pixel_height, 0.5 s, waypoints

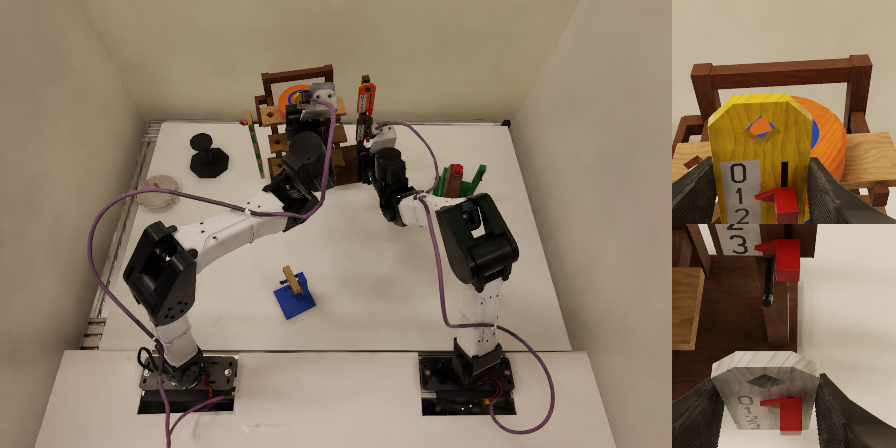R 92 841 687, -22 28 93, 97 1 23, 39. L -57 586 614, -17 -16 97, 98 6 18, 40. Camera 964, 1 86 50, 100 -1 0

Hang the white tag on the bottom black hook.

R368160128502500501489 L305108378500500500498
